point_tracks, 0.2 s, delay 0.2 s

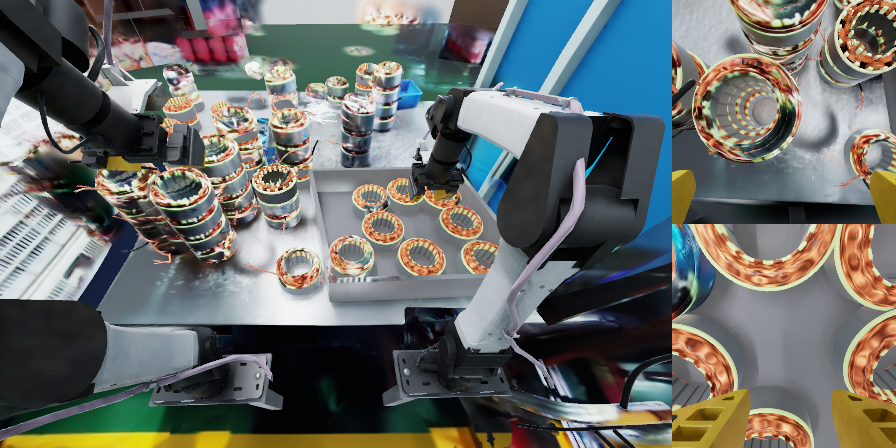R 229 -69 612, 3 53 84, 100 -4 -1, 44. L -286 -103 403, -2 21 98, 100 -3 2, 94. Camera 567, 1 -64 -77
0: (442.9, 160.9, 0.511)
1: (414.0, 197.3, 0.613)
2: (439.4, 196.2, 0.612)
10: (95.2, 115.8, 0.286)
11: (198.9, 161.2, 0.404)
12: (129.2, 163.1, 0.402)

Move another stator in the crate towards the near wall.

0: (386.5, 173.9, 0.526)
1: (364.7, 211.2, 0.618)
2: (391.7, 212.2, 0.617)
10: (95.2, 115.7, 0.286)
11: (198.9, 161.1, 0.404)
12: (129.2, 163.1, 0.402)
